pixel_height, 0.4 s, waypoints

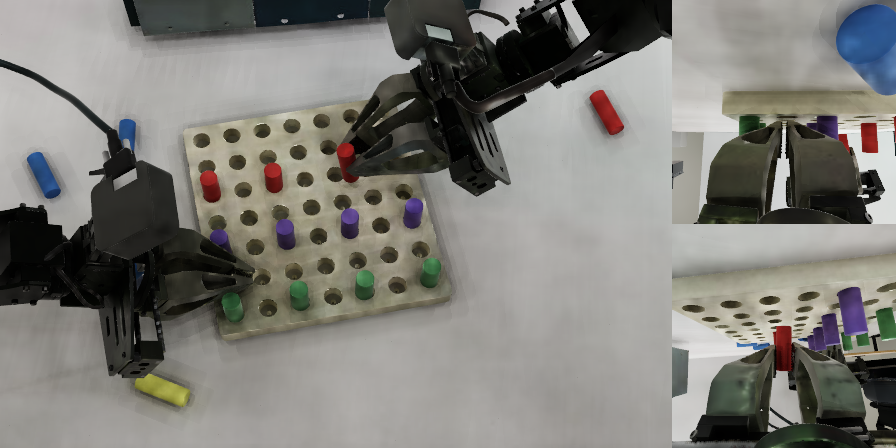R 18 651 359, -79 59 -19, 17 -9 -98, 12. L -77 675 266, 82 56 16, -19 0 98, 2. Camera 702, 0 91 42, 100 0 0

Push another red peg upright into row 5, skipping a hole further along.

R354159043500500501488 L232284020498500503501
